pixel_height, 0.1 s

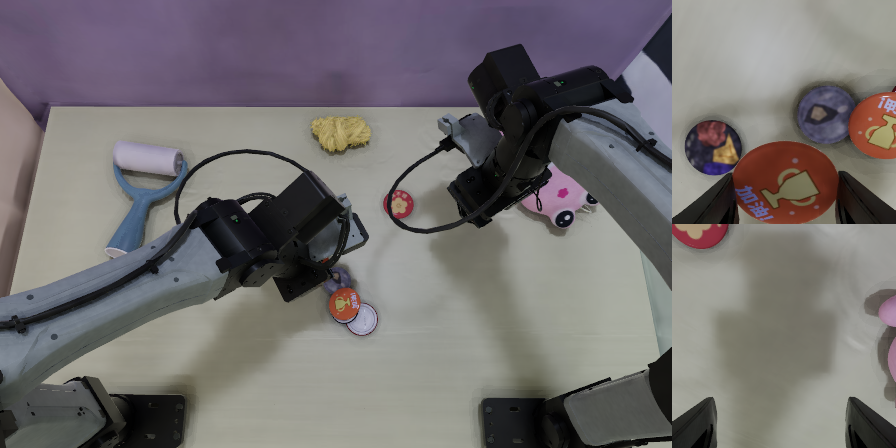R 199 622 231, 0 100 -1, 84 1 55, 64. L -45 667 158, 25 96 15, 47 2 -88, 49. Camera 744, -1 95 30, 100 1 0

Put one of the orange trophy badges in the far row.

R484202122500500500501 L308247075491472498495
